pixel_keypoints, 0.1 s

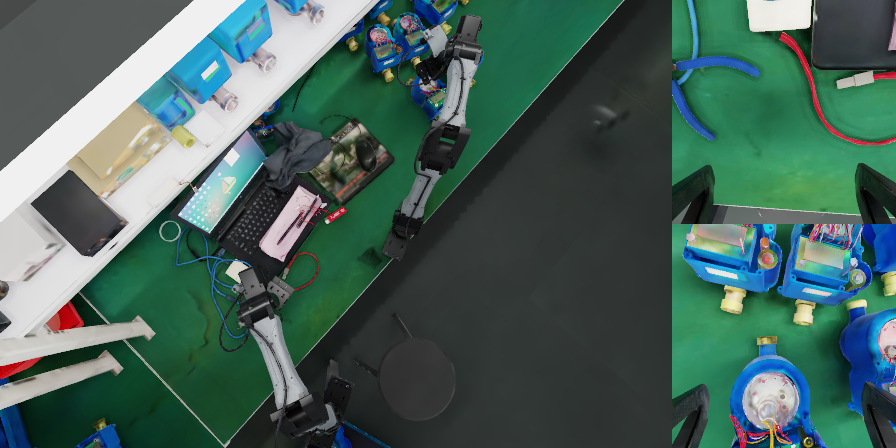R 298 -500 1144, -19 -34 92, 83 -56 -4, 98. L -183 227 1079, -3 15 99, 58 -80 14, 88. Camera 1223, 0 -18 -98

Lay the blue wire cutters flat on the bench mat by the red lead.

R613257500578278500612244500 L420643513434614510417652514
